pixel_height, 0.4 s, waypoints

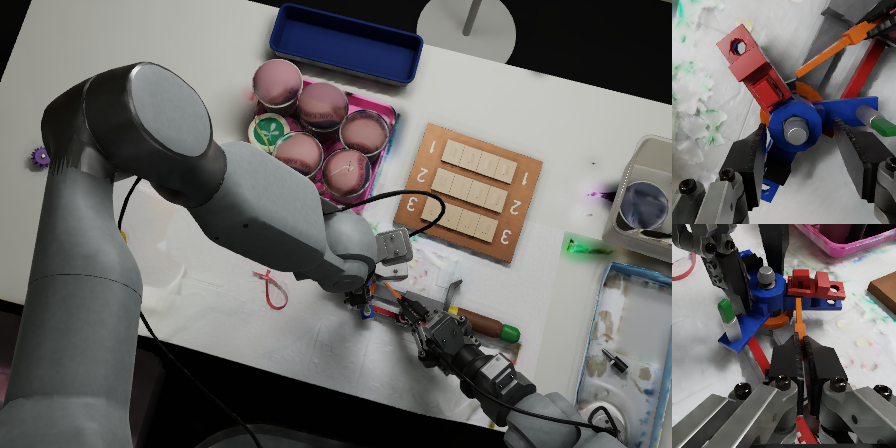R 102 1266 168, -55 53 65, 76 -2 65, 6. L 34 1278 198, 8 100 1, 17 0 -99, 43. Camera 1317, 0 97 22, 100 0 0

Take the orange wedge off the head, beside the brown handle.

R453348069496540497494 L333278114509524501484
